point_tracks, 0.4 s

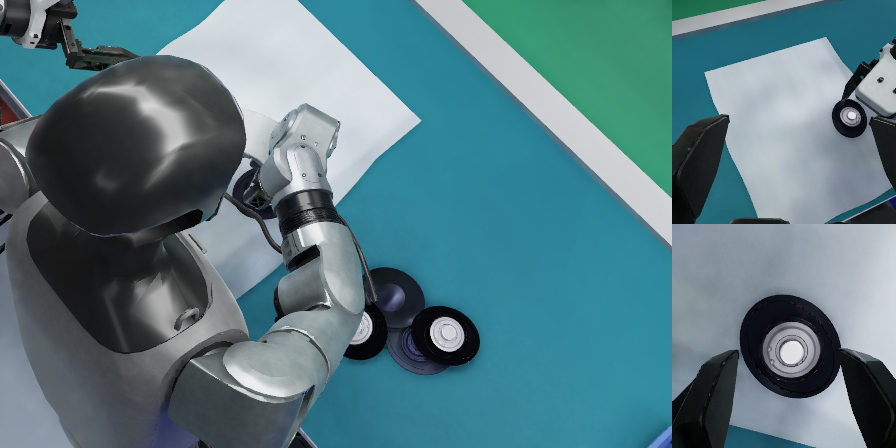R -83 -51 1285, -33 21 92, 41 -84 34, 54. L -220 -203 1138, 78 0 62, 31 87 -39, 82. Camera 1230, 0 -35 -94
0: (295.2, 151.3, 1.174)
1: (249.8, 206.6, 1.272)
2: (277.9, 153.2, 1.297)
10: (6.1, 10.6, 1.063)
11: (131.9, 65.1, 1.118)
12: (108.3, -14.9, 1.158)

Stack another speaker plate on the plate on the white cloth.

0: (304.8, 156.3, 1.170)
1: (258.2, 211.1, 1.268)
2: (286.7, 157.3, 1.293)
10: (6.0, 10.5, 1.063)
11: (131.8, 65.0, 1.118)
12: (108.2, -15.0, 1.158)
